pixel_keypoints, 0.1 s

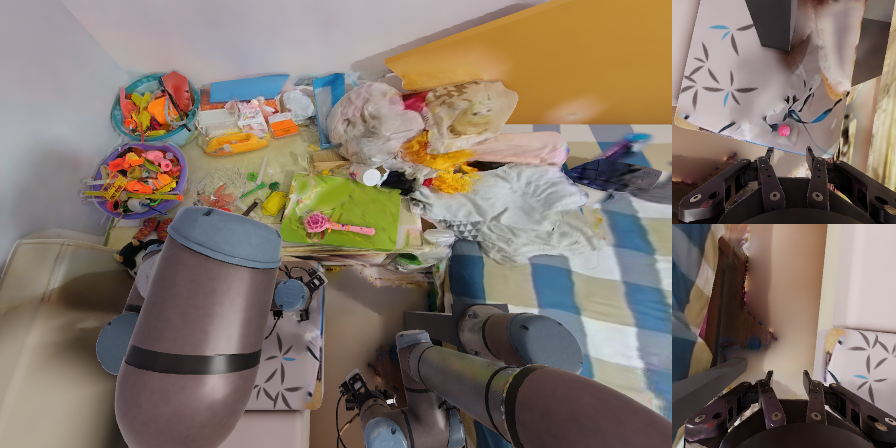R 96 513 742, 1 31 95, -100 8 -2, 51. L -113 270 873, -1 32 95, -20 -93 31, 53. Camera 1429, 0 -32 -95

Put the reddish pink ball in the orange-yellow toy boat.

R541780491546754492526757492 L466616542468603534471629539
